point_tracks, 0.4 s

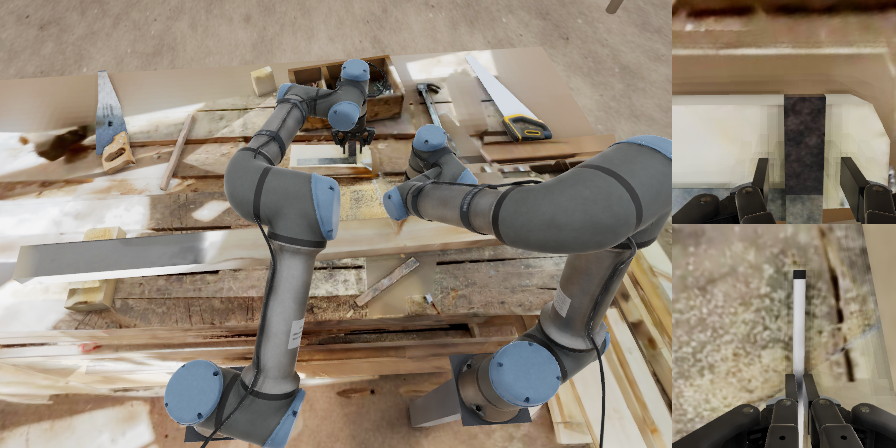R 229 -52 1170, 0 51 86, -16 85 -51, 6. L 55 -250 1262, 1 52 85, 100 -1 -1, 50. Camera 996, -1 -51 -86
0: (416.1, 184.1, 1.067)
1: (409.5, 203.9, 1.177)
2: (409.0, 210.8, 1.164)
10: (353.5, 123.1, 1.159)
11: (362.8, 149.7, 1.261)
12: (342.0, 149.9, 1.262)

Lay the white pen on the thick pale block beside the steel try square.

0: (416.7, 173.0, 1.037)
1: (409.8, 195.3, 1.144)
2: (409.4, 200.6, 1.134)
10: (346.6, 111.6, 1.107)
11: (357.0, 140.4, 1.210)
12: (335.2, 140.6, 1.210)
